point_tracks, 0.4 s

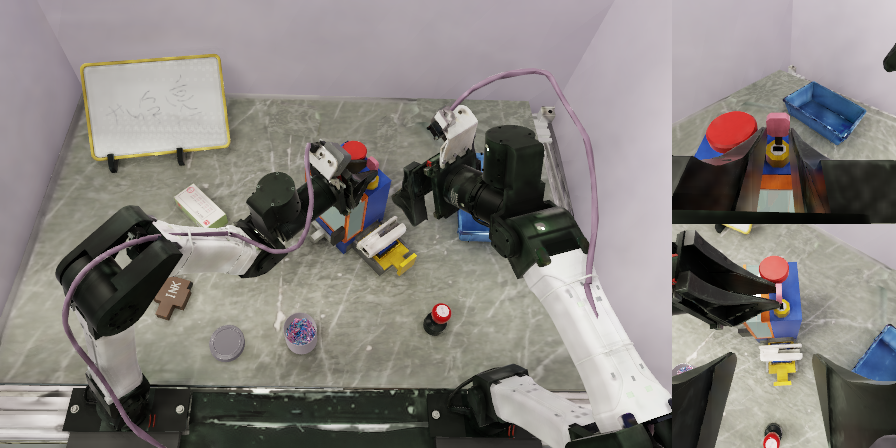R 128 -65 802, -56 -41 72, 80 -50 34, 76. L 53 -97 890, 76 -61 22, 64 66 -39, 21. Camera 938, 4 -52 -86
0: (475.7, 212.4, 0.716)
1: (394.5, 197.2, 0.786)
2: (439.7, 168.2, 0.818)
10: (313.5, 210.2, 0.864)
11: (374.5, 175.7, 0.882)
12: (358.8, 161.1, 0.898)

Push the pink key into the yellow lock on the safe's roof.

0: (475.5, 212.7, 0.716)
1: (394.2, 197.4, 0.786)
2: (439.7, 168.3, 0.819)
10: (315.0, 210.9, 0.870)
11: (373.2, 174.9, 0.892)
12: (362.0, 164.5, 0.903)
